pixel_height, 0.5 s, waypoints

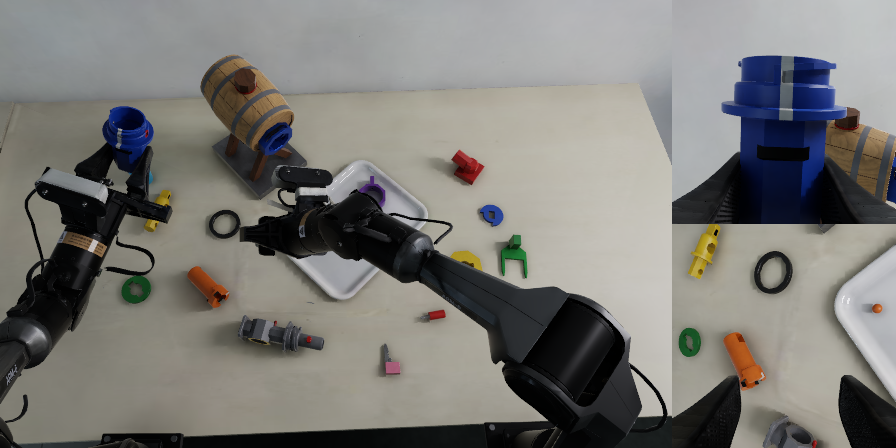R -89 690 314, -48 82 29, 88 45 18, 58. L -285 557 385, 25 -6 97, 94 24 -23, 41. Camera 857, 0 90 44, 100 0 0

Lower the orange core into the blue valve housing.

R226296084528440459499 L130153299500500498487
